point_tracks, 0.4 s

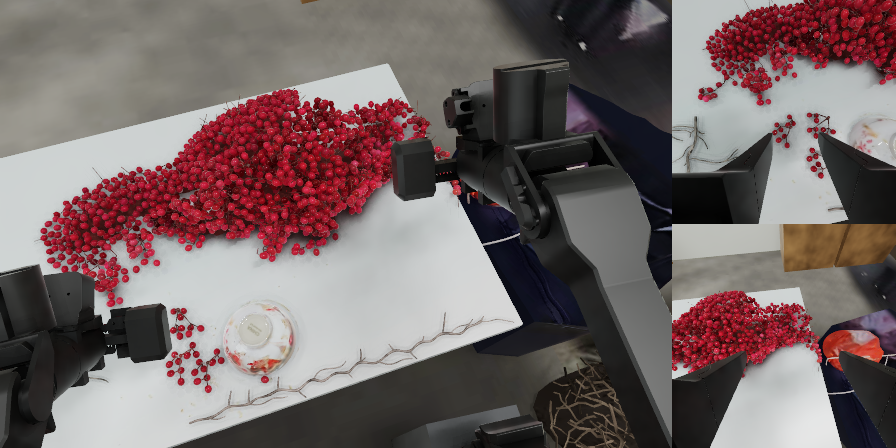R 143 -93 575, -16 -34 93, 98 -16 11, 86. L -294 130 607, -8 -8 99, 99 -12 7, 41. Camera 742, 0 -46 -89
0: (499.2, 171.1, 0.464)
1: (410.6, 154.6, 0.569)
2: (492.9, 142.0, 0.581)
10: (63.2, 357.9, 0.487)
11: (133.2, 321.0, 0.609)
12: (85.3, 327.3, 0.604)

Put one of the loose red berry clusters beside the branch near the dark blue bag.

0: (499.2, 171.2, 0.464)
1: (410.6, 154.7, 0.569)
2: (492.9, 142.0, 0.581)
10: (75.7, 373.5, 0.511)
11: (143.0, 340.1, 0.632)
12: (96.3, 345.8, 0.629)
